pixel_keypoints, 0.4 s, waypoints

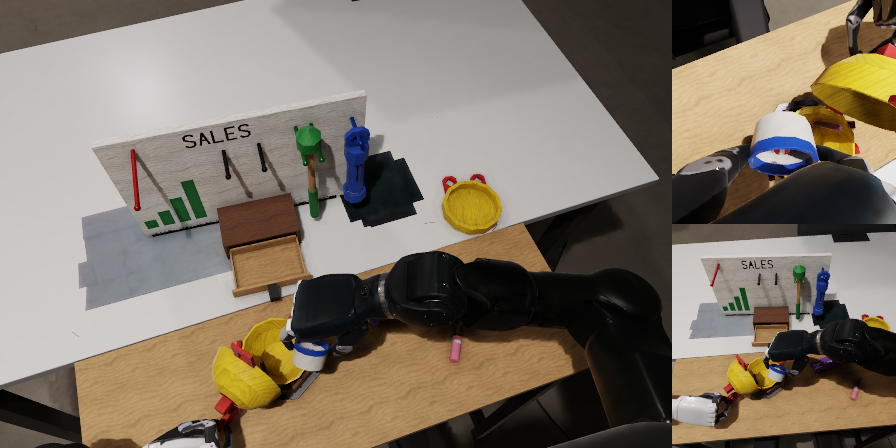R -36 172 749, -23 76 61, -97 -20 -12, 44, tips -31 78 171, -33 141 178, -32 98 117, -52 101 114, -69 103 109. L -160 282 772, 41 -36 84, 88 42 -25, 7, tips -7 95 171, -7 128 182, 6 98 122, 25 101 123, 44 103 122. Camera 862, 0 -50 -87

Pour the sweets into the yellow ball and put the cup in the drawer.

R466574532450685494436677504i500500500 L331878500394802501382792499t500500500i500500500
